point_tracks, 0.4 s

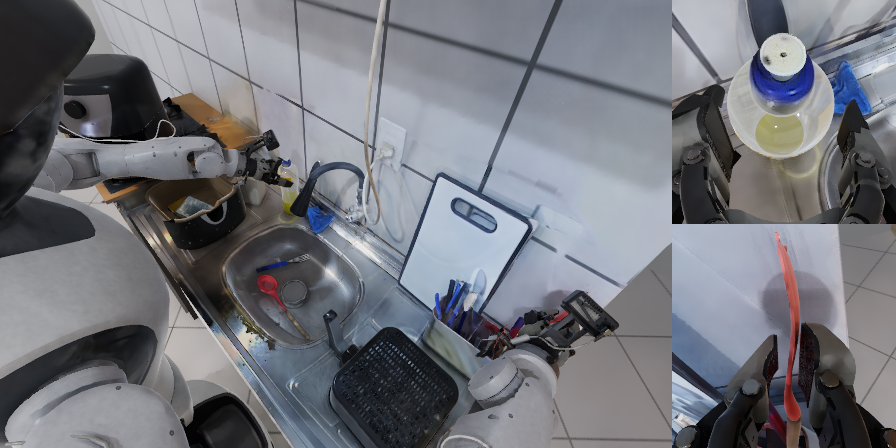R 428 179 627, 71 -33 63, 62 72 -31, 15. L -161 -155 1060, 80 12 58, 36 67 -64, 75. Camera 809, 1 -69 -72
0: (538.3, 353.1, 0.552)
1: (550.5, 309.9, 0.633)
2: (565.4, 324.5, 0.622)
10: (251.5, 168.1, 0.990)
11: (290.7, 185.0, 1.029)
12: (282.9, 168.0, 1.090)

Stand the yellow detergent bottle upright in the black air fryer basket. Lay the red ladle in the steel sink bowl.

0: (525.9, 348.0, 0.555)
1: (551.3, 312.0, 0.624)
2: (560.0, 320.9, 0.616)
10: (248.5, 156.2, 0.958)
11: (288.0, 172.0, 1.005)
12: (282.1, 159.4, 1.051)
